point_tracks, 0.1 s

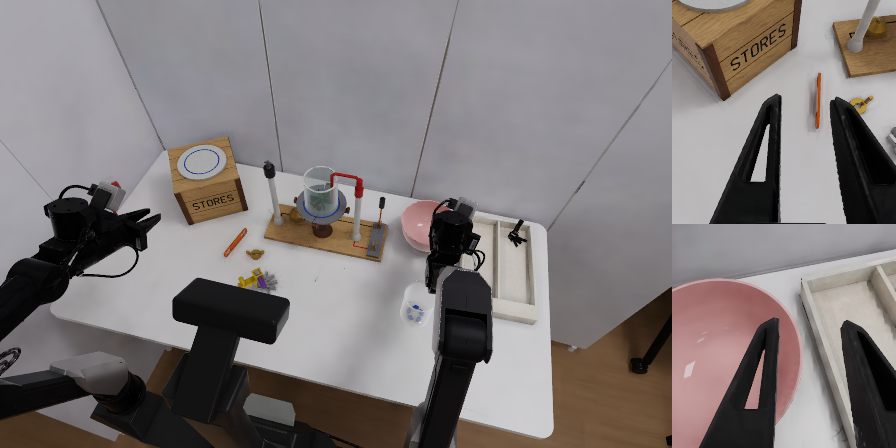R 297 -3 1010, 45 -42 79, 87 41 -27, 29. L -382 -18 866, 37 -42 83, 91 33 -25, 28. Camera 965, 0 -59 -81
0: (448.5, 246.2, 0.916)
1: (450.6, 218.7, 1.017)
2: (470.0, 227.0, 1.004)
10: (101.1, 241.7, 0.766)
11: (159.4, 219.1, 0.860)
12: (140.8, 211.7, 0.871)

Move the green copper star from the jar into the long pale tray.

0: (426.2, 247.0, 0.894)
1: (427.9, 215.6, 0.992)
2: (448.2, 223.1, 0.981)
10: (101.3, 241.8, 0.766)
11: (159.7, 219.3, 0.860)
12: (140.7, 211.7, 0.872)
